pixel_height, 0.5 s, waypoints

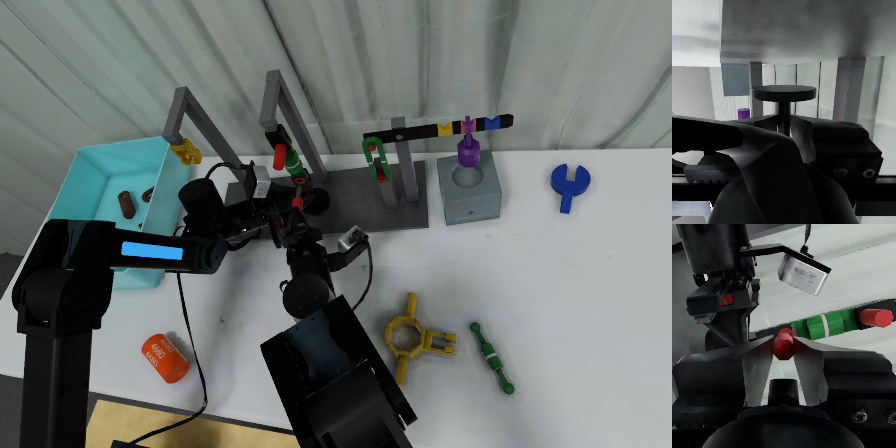R -224 581 375, -24 -5 97, 25 -97 1, 16. L -222 635 452, 93 14 33, -33 1 94, 13. Camera 705, -22 84 50, 97 26 0

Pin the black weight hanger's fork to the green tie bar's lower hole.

R294214125500500500484 L308195070500500500487
